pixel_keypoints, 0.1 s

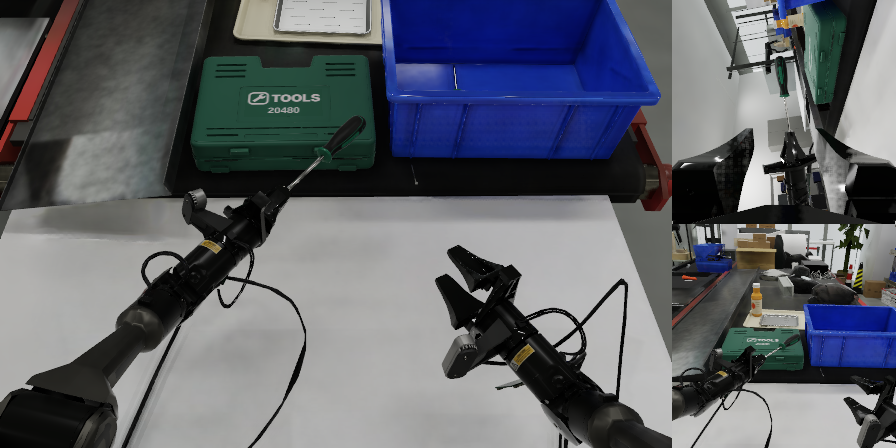R 159 62 814, -54 -67 52, -14 67 73, 57. L -82 -42 888, 59 -63 51, -31 41 86, 6. Camera 883, 1 -61 -79

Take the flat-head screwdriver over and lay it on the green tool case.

R675667500623539498608594502 L384514511432438509434429515
